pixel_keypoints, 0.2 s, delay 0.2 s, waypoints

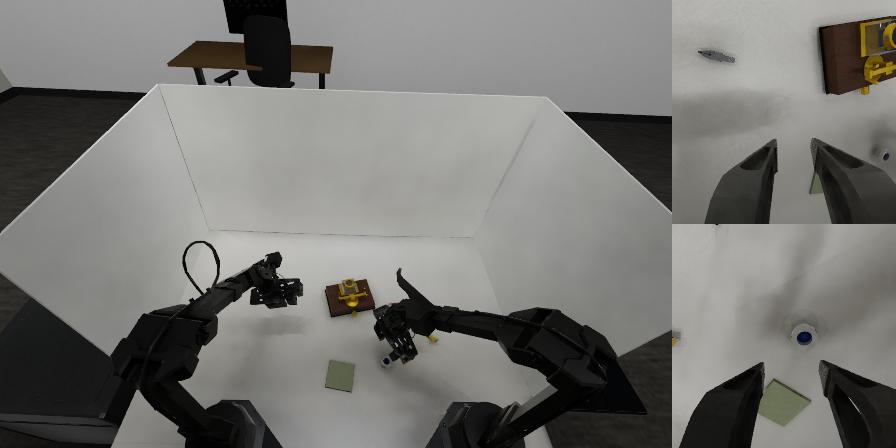R 147 351 844, -5 69 73, 44 67 -60, 48. L -138 237 880, 31 52 79, 95 -23 -22, 27. Camera 943, 3 -70 -72

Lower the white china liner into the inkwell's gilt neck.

R560667511546676511560711505 L435597500459616501448619499
